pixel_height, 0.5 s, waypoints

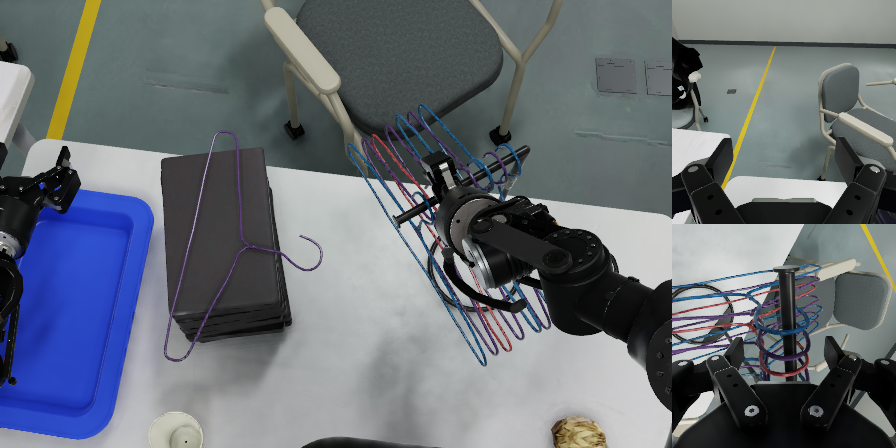R 139 922 378, -11 83 55, -39 -54 74, 79. L -426 978 480, 7 29 95, 100 0 -7, 87. Camera 1250, 0 94 35, 100 0 0

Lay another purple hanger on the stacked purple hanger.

R441198320500500500501 L036148272500500500500
